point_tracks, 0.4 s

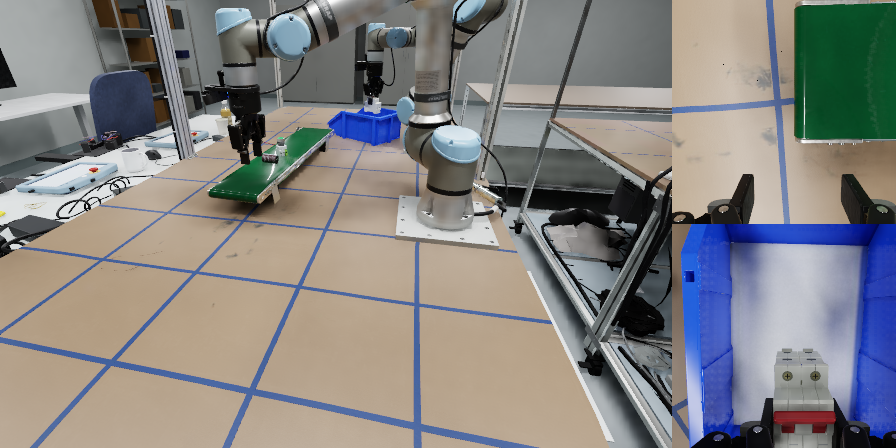R 178 -590 1615, 0 87 49, 66 -37 66, 38. L -217 -172 865, 0 87 49, 26 -47 84, 64. Camera 458, 0 -87 -49
0: (374.3, 74.6, 1.556)
1: (369.4, 102.5, 1.596)
2: (376.3, 100.9, 1.634)
10: (245.9, 109.3, 0.806)
11: (259.3, 152.8, 0.900)
12: (243.8, 162.7, 0.830)

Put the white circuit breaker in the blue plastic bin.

0: (376.7, 82.3, 1.564)
1: (373.9, 109.3, 1.617)
2: (376.3, 108.7, 1.630)
10: (245.9, 109.3, 0.806)
11: (259.2, 152.8, 0.900)
12: (243.8, 162.7, 0.830)
